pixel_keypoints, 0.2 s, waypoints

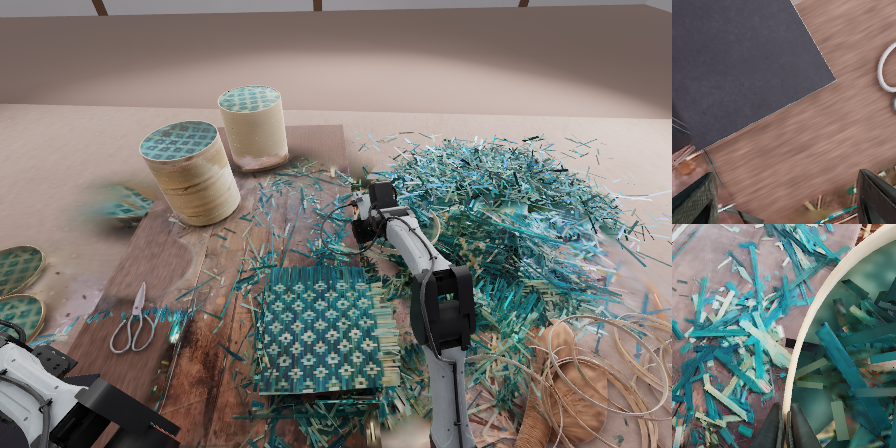R 72 21 959, -30 13 94, 91 -26 33, 4. L -559 313 614, -37 53 76, 39 -66 64, 71. Camera 847, -1 -70 -71

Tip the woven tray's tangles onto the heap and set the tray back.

R549489506532496512538495507 L185729500230713497187779503
